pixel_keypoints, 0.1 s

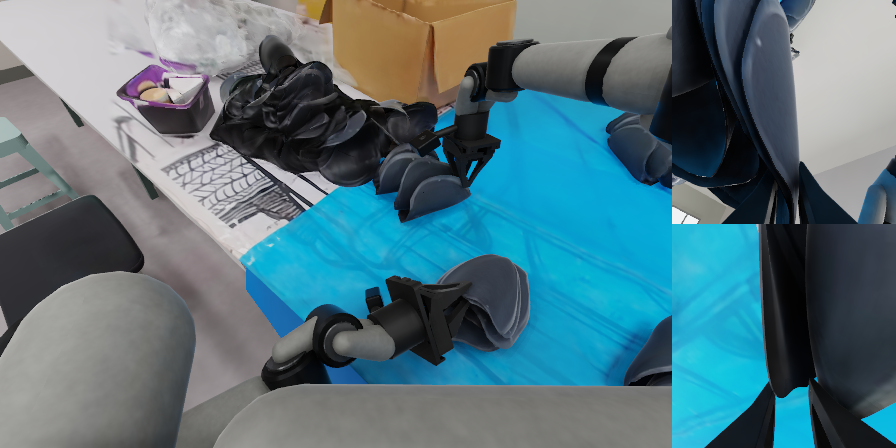R 253 -88 658, 10 83 54, -22 -52 83, 21. L 170 89 441, 88 -33 35, -31 -94 -11, 12. Base. Camera 497, 0 -69 -72

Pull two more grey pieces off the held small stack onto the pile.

R633347503632443498620430506 L551655505619573505628617508 B500500500
